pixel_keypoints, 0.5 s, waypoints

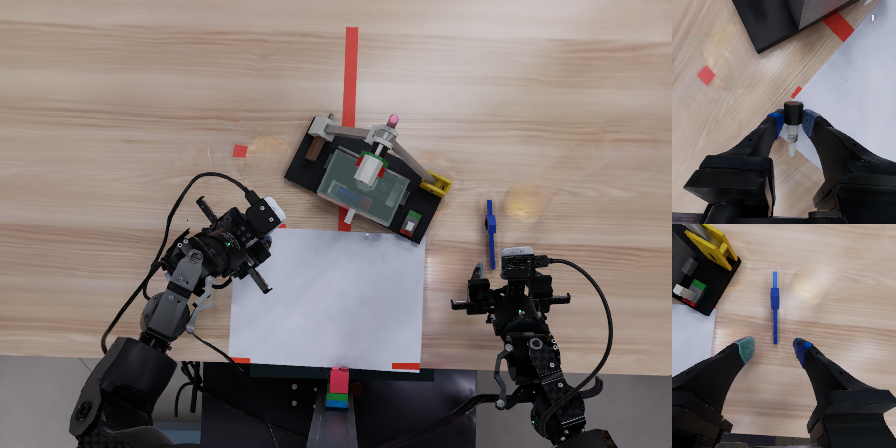R 244 64 1159, -3 -54 84, 100 -6 0, 47. L -116 13 1175, 37 -22 91, 61 79 -5, 22. Camera 1209, 0 -7 -100

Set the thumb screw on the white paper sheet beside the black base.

R680640500638566500686562500 L385541505428520506420505504
